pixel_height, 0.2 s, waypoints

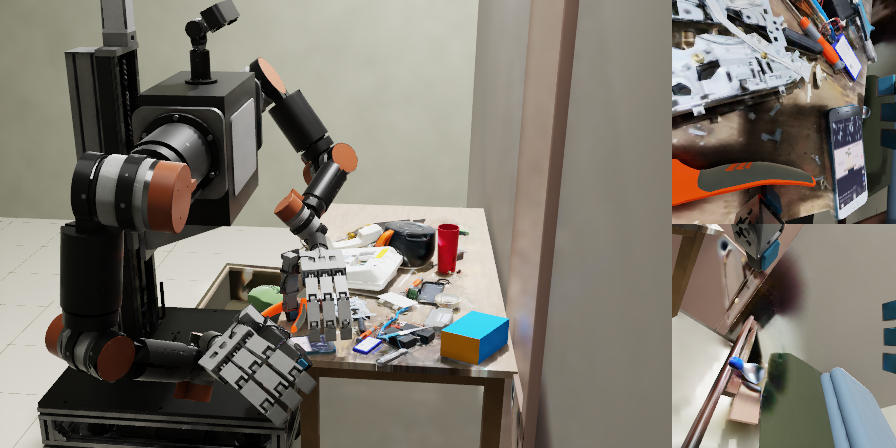R -69 752 1248, 75 66 -7, 9 1 100, 141, tips -101 -35 149, -163 -200 128, -135 -219 124, -106 -237 123. L -65 840 1650, 1 99 -10, 59 -9 -80, 139, tips -105 37 147, -154 200 130, -124 217 129, -92 230 130. Camera 864, 0 34 94, 100 0 0

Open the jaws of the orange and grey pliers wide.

R298379112500500500499t500500500i500500500m500500500r500500500 L309321024500500500503t500501500i500499500m500500500r500500500
